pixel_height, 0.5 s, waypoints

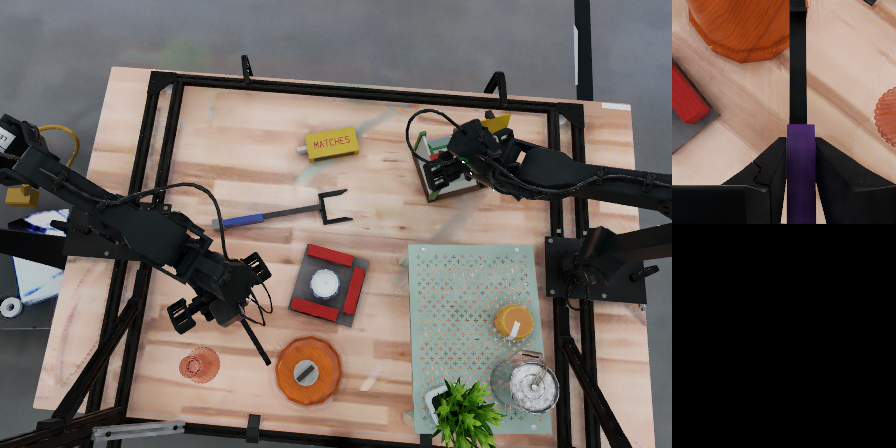R 235 885 378, -27 77 58, -90 0 -43, 34. L -177 887 63, 25 88 -40, -83 -2 -55, 13. Camera 1005, 1 97 25, 100 -1 0

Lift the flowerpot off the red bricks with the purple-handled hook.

R452151119500500500499 L233316050500507500487
